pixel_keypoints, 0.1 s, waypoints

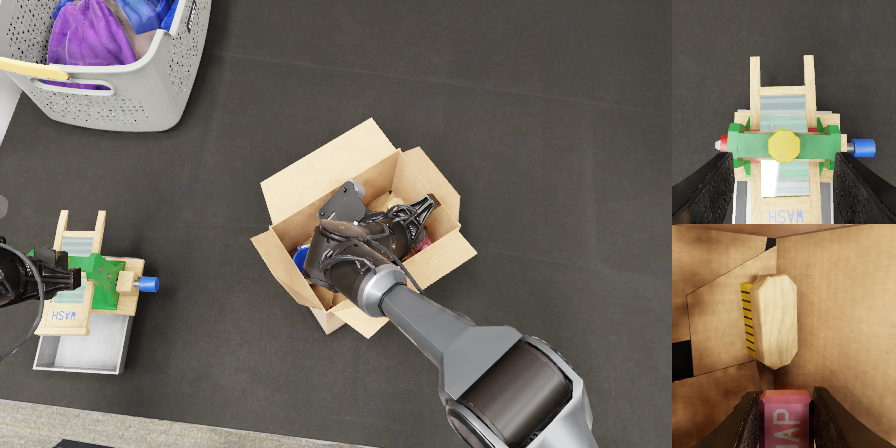R 108 12 852, 50 -9 86, 65 -62 -44, 26. L -344 42 676, 3 -14 99, 100 5 -2, 52. Camera 854, 0 -36 -93

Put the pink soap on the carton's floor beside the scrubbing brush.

R538531524565530519582508525 L139591500234556500169551500
